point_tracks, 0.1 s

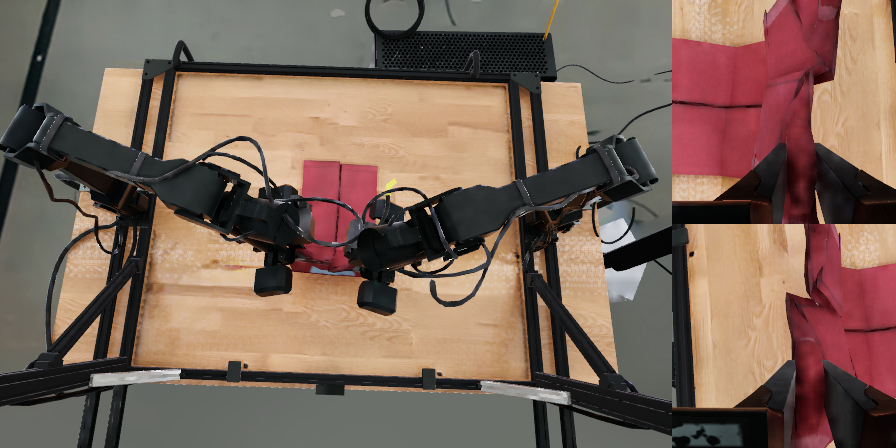R 42 73 710, -50 31 81, 16 -89 44, 12. L -65 52 720, 49 38 78, -2 90 -43, 12. Camera 913, 1 -25 -97
0: (403.0, 247.4, 0.613)
1: (358.5, 273.6, 0.703)
2: (361.0, 256.8, 0.717)
10: (256.6, 227.9, 0.626)
11: (299.2, 261.4, 0.713)
12: (300.1, 244.7, 0.727)

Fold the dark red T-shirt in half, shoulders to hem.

0: (404.8, 235.4, 0.612)
1: (360.0, 261.8, 0.702)
2: (361.5, 251.5, 0.711)
10: (256.7, 216.5, 0.625)
11: (299.5, 250.4, 0.713)
12: (300.1, 240.2, 0.722)
